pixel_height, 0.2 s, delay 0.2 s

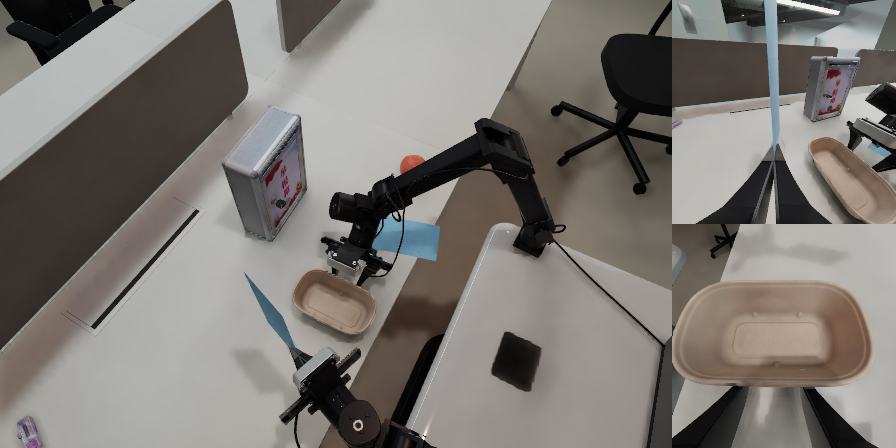R 23 928 423, -30 72 -63, -89 2 45, 54. L -73 774 216, -66 7 75, 75 -1 66, 2. Camera 956, 0 85 53, 100 0 0

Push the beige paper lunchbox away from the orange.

R329305027501502500501 L295352182500500500498
